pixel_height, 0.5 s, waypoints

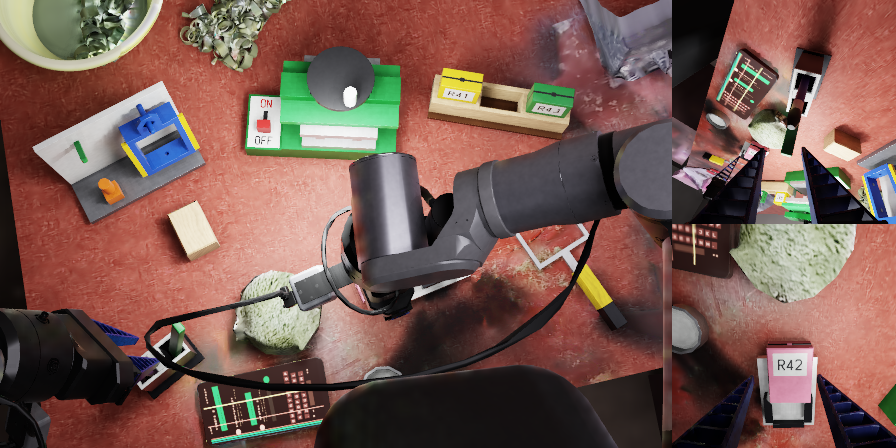R 47 1049 179, -8 100 -4, -38 1 93, 65. L -222 963 77, 40 92 5, -72 28 64, 39. Camera 1120, 0 97 23, 100 0 0

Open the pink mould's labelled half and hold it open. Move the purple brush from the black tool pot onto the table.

R372276071502500498501 L139352158499499500501
